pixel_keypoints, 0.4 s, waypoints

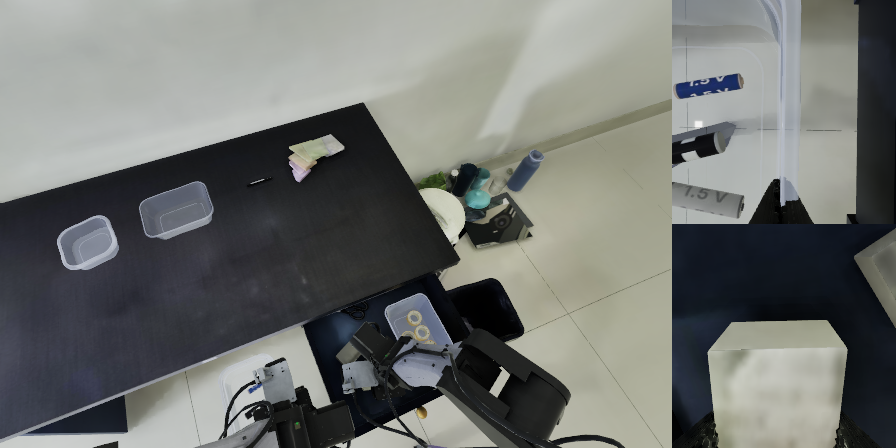R 100 368 866, -10 51 86, -17 -86 49, 41. L -104 355 724, -19 13 97, 93 -31 22, 2. Camera 832, 1 -49 -87

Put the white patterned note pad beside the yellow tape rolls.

R563705432552737443546701439 L452801500452762499445767501
